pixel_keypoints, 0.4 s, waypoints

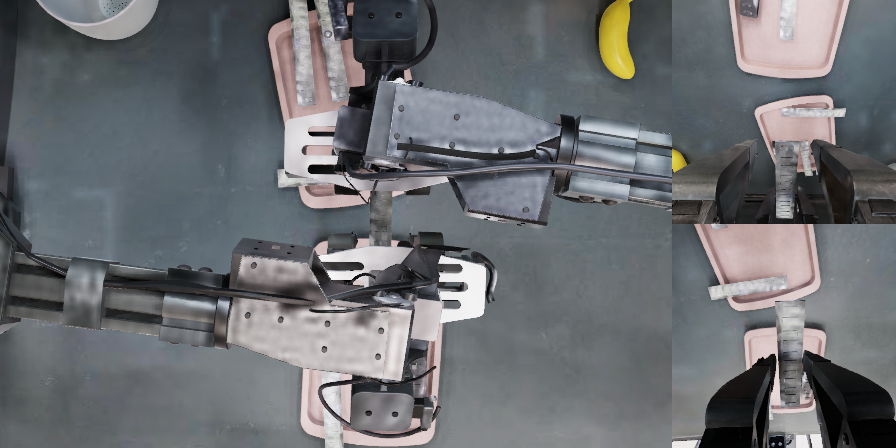R 41 -44 676, 4 5 100, 100 2 -4, 19. L 42 19 683, 4 -22 97, -100 -1 4, 46. Camera 854, -3 -5 -100

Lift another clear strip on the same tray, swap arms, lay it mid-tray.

R549399500531425499560427500 L549586506511527504578527505
